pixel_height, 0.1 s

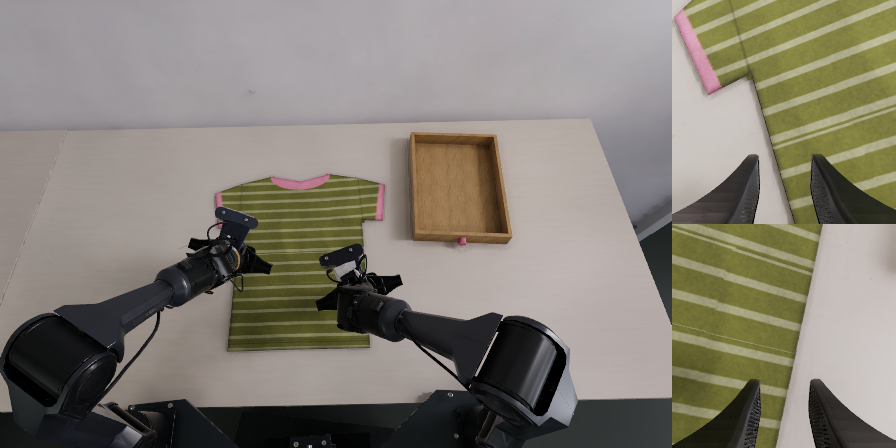R 39 824 279, 7 89 44, 95 -20 24, 29. L -220 818 355, -6 87 48, 94 21 -26, 30. Camera 887, -1 89 46, 100 1 0

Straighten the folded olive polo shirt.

R361279062504513503501 L237242066502485498501
